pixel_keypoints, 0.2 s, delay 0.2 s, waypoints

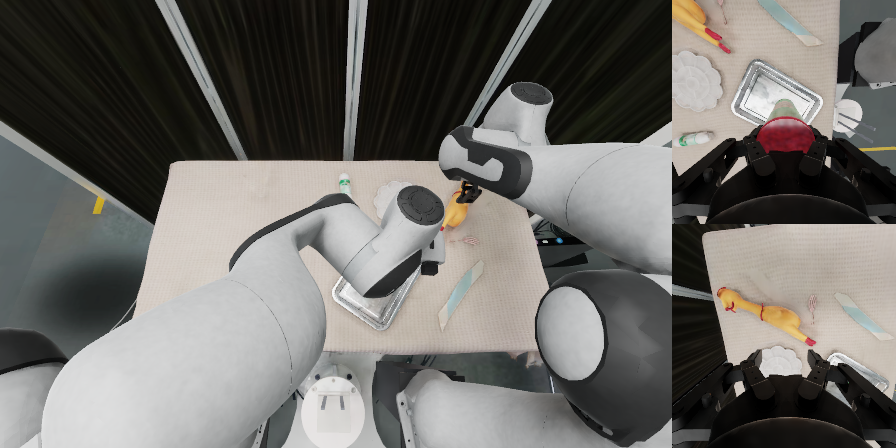R 340 -101 810, 1 38 92, -8 92 -38, 72. L 114 109 710, -2 42 91, -7 91 -42, 66. Camera 882, 0 -40 -92

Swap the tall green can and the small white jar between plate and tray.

R642407501620426499624466501 L555542512546579524546551499
